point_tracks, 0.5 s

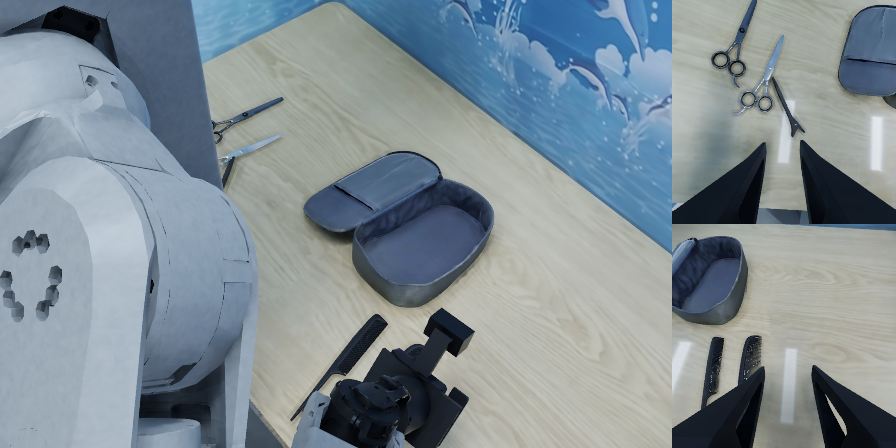R 113 185 945, 47 0 88, 75 53 -39, 49. L -218 -84 1144, 46 29 84, 76 37 -54, 34. Camera 948, 0 -61 -79
0: (393.2, 408.6, 0.839)
1: (412.3, 369.6, 0.958)
2: (460.8, 406.8, 0.931)
10: (117.1, 128.8, 1.043)
11: (189.6, 168.7, 1.130)
12: (163.9, 156.0, 1.159)

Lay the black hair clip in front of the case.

0: (387.8, 411.1, 0.839)
1: (406.4, 371.8, 0.959)
2: (455.3, 409.6, 0.932)
10: (139.4, 140.8, 1.067)
11: (209.8, 175.6, 1.155)
12: (180.1, 172.0, 1.182)
